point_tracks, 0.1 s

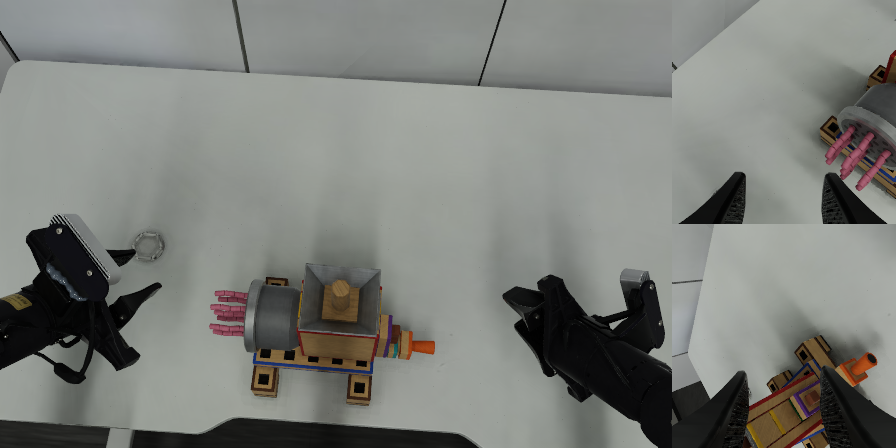R 206 96 735, -39 -30 87, 37 81 45, 37. L -213 54 709, 49 -25 83, 61 78 -12, 39. Camera 943, 0 -40 -92
0: (603.4, 362.8, 0.630)
1: (516.0, 290.9, 0.722)
2: (528.9, 330.0, 0.747)
10: (38.4, 316.5, 0.609)
11: (151.8, 297.3, 0.705)
12: (119.9, 253.0, 0.712)

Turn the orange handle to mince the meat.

0: (621.9, 372.4, 0.609)
1: (533.1, 292.0, 0.699)
2: (549.9, 328.4, 0.727)
10: (18.4, 329.3, 0.603)
11: (128.4, 298.0, 0.705)
12: (90.2, 256.5, 0.707)
